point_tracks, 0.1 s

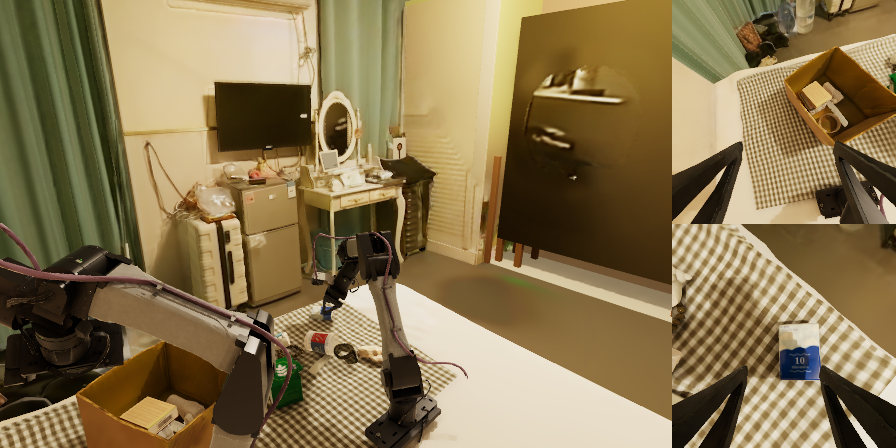R -29 277 1387, -49 80 34, 16 -31 94, 72. L -414 218 634, -40 56 73, 86 -3 50, 89. Camera 772, 0 -95 -32
0: (344.8, 278.6, 1.345)
1: (325.0, 312.0, 1.344)
2: (329.7, 298.7, 1.430)
10: (64.3, 336.6, 0.547)
11: (110.7, 357.0, 0.662)
12: (26.9, 371.3, 0.606)

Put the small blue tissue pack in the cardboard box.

0: (347.3, 277.8, 1.355)
1: (325.9, 310.2, 1.350)
2: (329.9, 297.1, 1.438)
10: (64.5, 336.5, 0.547)
11: (111.0, 356.8, 0.662)
12: (27.1, 371.2, 0.607)
